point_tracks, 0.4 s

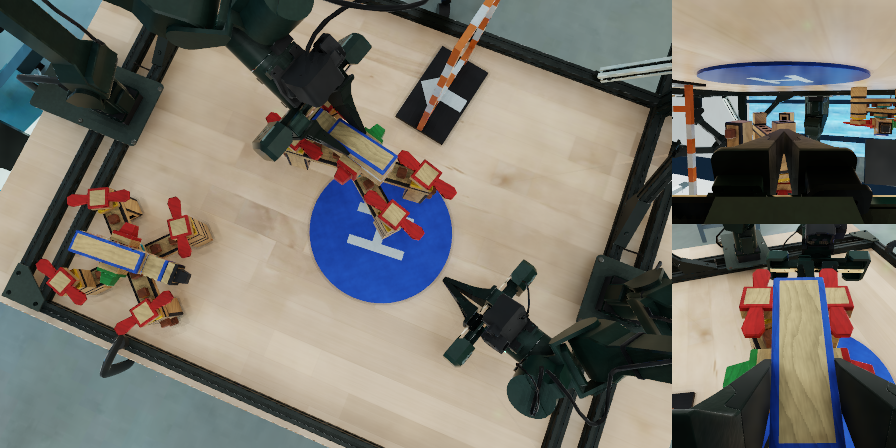R 18 -112 574, 69 61 40, -62 77 -11, 31. L 180 94 690, -70 -58 41, -67 73 -11, 0. Camera 766, -1 -15 -99
0: (282.5, 69.7, 0.526)
1: (361.8, 123.7, 0.577)
2: (337.7, 153.0, 0.571)
10: (516.4, 336.1, 0.641)
11: (445.9, 288.6, 0.689)
12: (454.1, 279.1, 0.691)

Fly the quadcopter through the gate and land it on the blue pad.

0: (320.1, 132.5, 0.536)
1: (390.1, 187.2, 0.586)
2: (370.4, 209.2, 0.581)
10: (516.3, 336.1, 0.640)
11: (445.9, 288.6, 0.689)
12: (454.1, 279.1, 0.691)
